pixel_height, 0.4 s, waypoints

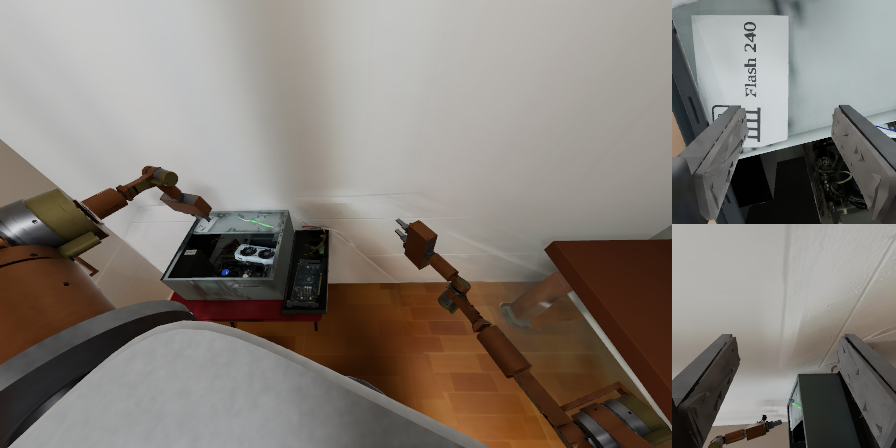R 210 642 552, -46 10 88, 8 99 -7, 44. L -598 686 667, 5 98 21, 97 0 -26, 37. Base. Head 23 49. Camera 919, -3 75 67, 100 4 0

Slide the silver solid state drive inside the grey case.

R399227276500500500499 L203220220500502500499 B500500500 E500500
